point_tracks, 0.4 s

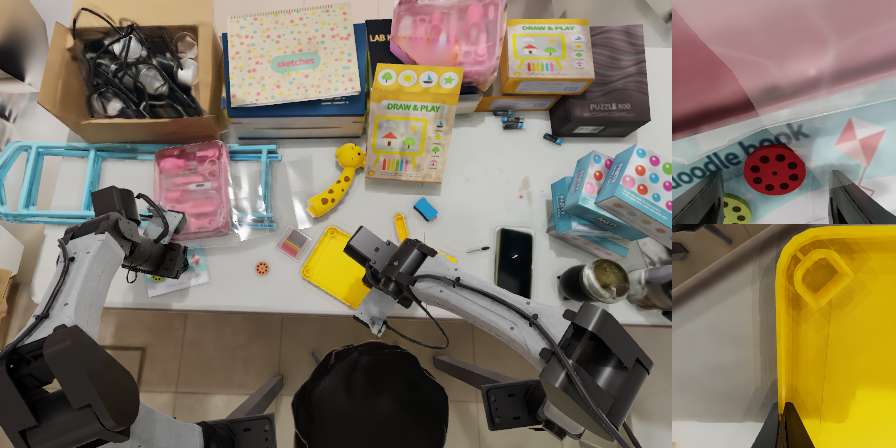R 109 129 763, 1 27 96, -86 -49 15, 2. L -352 84 772, 0 27 96, 98 17 -5, 53. Camera 789, 0 -25 -97
0: (395.6, 277.7, 0.648)
1: (391.9, 287.7, 0.761)
2: (382.8, 282.3, 0.765)
10: (142.6, 252.6, 0.656)
11: (188.2, 266.3, 0.770)
12: (155.3, 260.3, 0.774)

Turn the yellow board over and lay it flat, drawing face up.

0: (398.3, 278.6, 0.628)
1: (390.8, 287.1, 0.743)
2: (382.5, 281.7, 0.745)
10: (135.3, 249.0, 0.635)
11: (183.5, 263.0, 0.750)
12: (149.5, 256.8, 0.753)
